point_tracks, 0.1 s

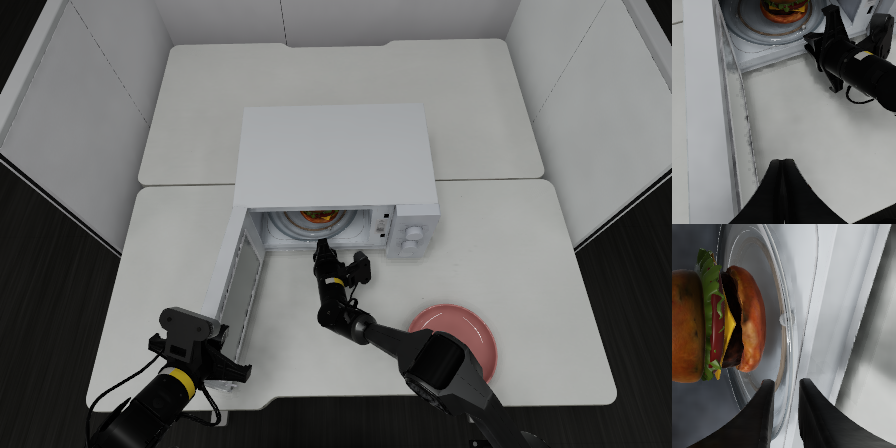R -31 59 1006, -17 -60 78, 10 78 62, 14. L -193 184 691, 23 -27 94, 95 26 -15, 0. Camera 995, -2 -46 -89
0: (331.0, 282.8, 0.912)
1: (322.4, 242.8, 0.995)
2: (324.0, 253.0, 1.016)
10: (180.7, 376.9, 0.579)
11: (227.4, 334.7, 0.690)
12: (216.7, 331.1, 0.693)

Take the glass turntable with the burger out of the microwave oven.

0: (330.5, 282.8, 0.912)
1: (322.0, 242.7, 0.995)
2: (323.7, 253.2, 1.017)
10: (181.0, 376.7, 0.579)
11: (227.5, 334.6, 0.689)
12: (216.8, 331.0, 0.692)
